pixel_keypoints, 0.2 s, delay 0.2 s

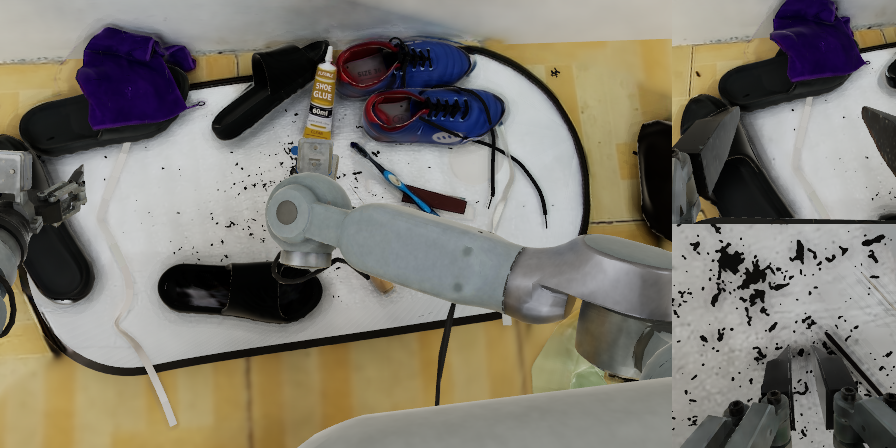R -24 -16 1232, 2 -1 100, 100 8 -2, 14. L -353 -70 1032, 3 -51 86, 100 5 -1, 77. Camera 1203, 0 -25 -97

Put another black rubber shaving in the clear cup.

R480484501477484501490485501 L182488500257419500176413500
